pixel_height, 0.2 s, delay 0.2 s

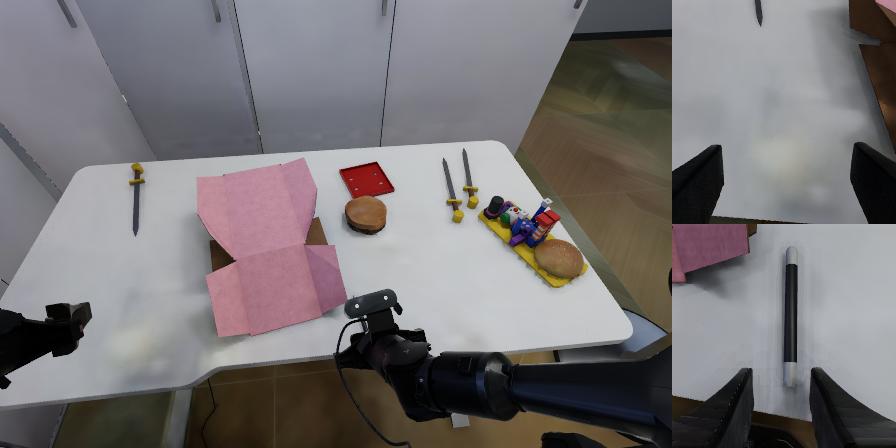R 56 581 242, -16 82 55, 96 0 28, 30. L -349 391 187, -14 70 70, 98 1 19, 69. Camera 607, 0 76 65, 100 0 0

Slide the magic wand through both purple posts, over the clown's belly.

R367335015500502500499 L047319216500500500501
